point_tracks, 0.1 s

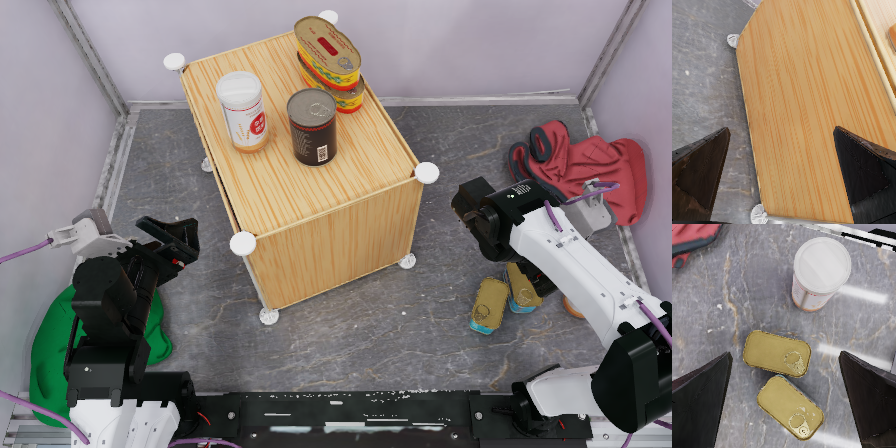R 360 56 851, 80 6 59, 29 83 -48, 84. L -266 17 818, -3 -75 66, 80 -42 -43, 84. Camera 961, -3 -50 -86
0: (508.1, 255.9, 0.780)
1: (536.4, 231.8, 0.876)
2: (567.4, 285.2, 0.826)
10: (154.6, 297.7, 0.738)
11: (192.0, 221.2, 0.795)
12: (149.4, 247.6, 0.840)

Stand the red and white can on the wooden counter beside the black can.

0: (520.1, 258.0, 0.817)
1: (560.6, 241.9, 0.898)
2: (579.6, 296.9, 0.846)
10: (154.6, 297.8, 0.738)
11: (192.0, 221.2, 0.795)
12: (149.4, 247.5, 0.840)
